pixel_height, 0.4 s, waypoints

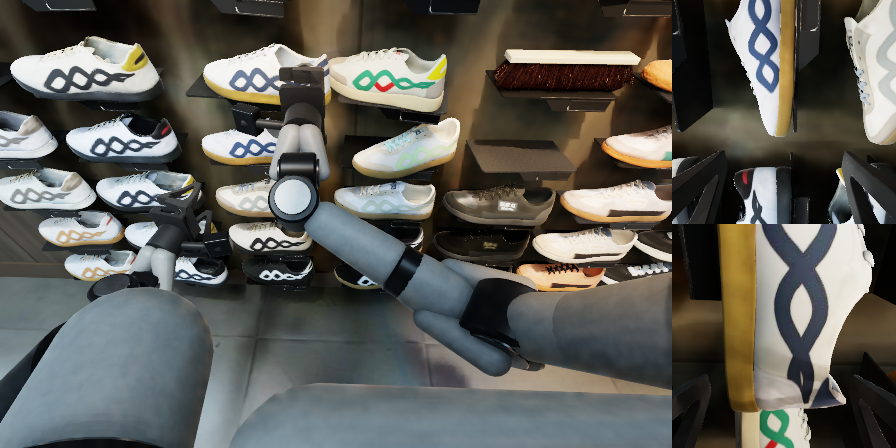R -50 269 564, 1 1 100, -2 -100 1, 88. L -267 450 481, 26 -1 97, 1 100 1, 73. Base. Camera 622, 0 73 68, 100 0 0

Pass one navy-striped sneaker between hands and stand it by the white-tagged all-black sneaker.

R308087353500500500501 L201202172500500500501 B500500500
